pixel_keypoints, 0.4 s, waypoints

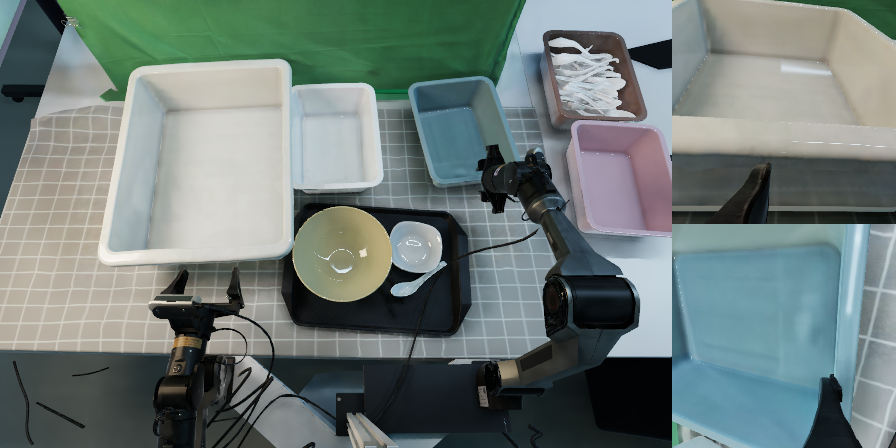R 339 -100 932, 0 -8 100, 12 99 8, 45. L -251 102 806, 3 -80 59, 100 -3 -9, 100. Camera 943, 1 -38 -93

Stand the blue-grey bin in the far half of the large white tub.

R657433573637416564639452564
